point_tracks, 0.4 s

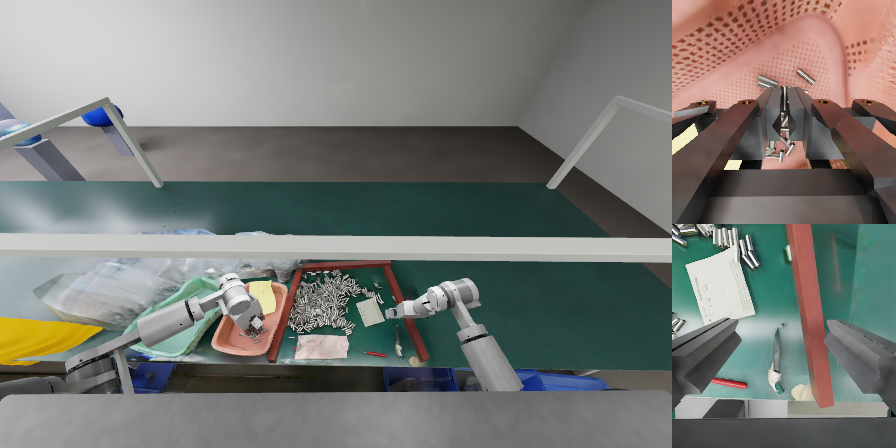R 253 352 874, 0 48 88, 100 -1 0, 74. L -308 414 895, -1 71 70, -57 57 -59, 6. Base. Camera 966, -1 -72 -70
0: (411.2, 311.5, 0.768)
1: (389.9, 316.1, 0.874)
2: (414.5, 315.8, 0.874)
10: (249.3, 316.4, 0.811)
11: (254.7, 332.4, 0.888)
12: (259.8, 326.9, 0.903)
base: (0.000, 0.000, 0.000)

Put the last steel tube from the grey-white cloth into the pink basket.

10: (249.5, 316.2, 0.815)
11: (253.5, 334.2, 0.886)
12: (261.8, 325.0, 0.911)
